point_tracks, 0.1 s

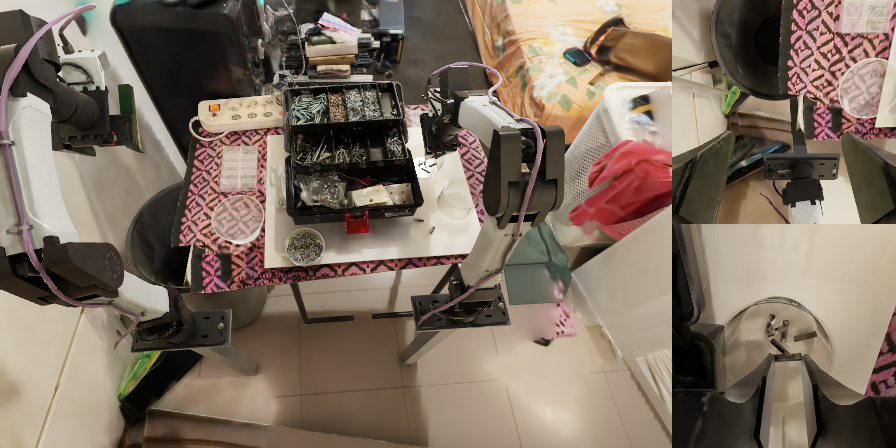R 244 -180 976, -9 5 99, 99 -13 9, 22. L -402 -140 692, -2 0 100, 100 -6 2, 87. Camera 836, -1 -46 -89
0: (449.2, 141.4, 0.857)
1: (423.4, 154.9, 0.974)
2: (439.0, 153.0, 0.978)
10: (70.2, 130.9, 0.572)
11: (144.7, 145.0, 0.693)
12: (85.4, 148.5, 0.691)

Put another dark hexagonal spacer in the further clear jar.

0: (444.8, 145.6, 0.875)
1: (425.4, 158.4, 0.994)
2: (432.8, 157.5, 0.995)
10: (70.2, 130.9, 0.572)
11: (144.7, 145.0, 0.693)
12: (85.3, 148.5, 0.691)
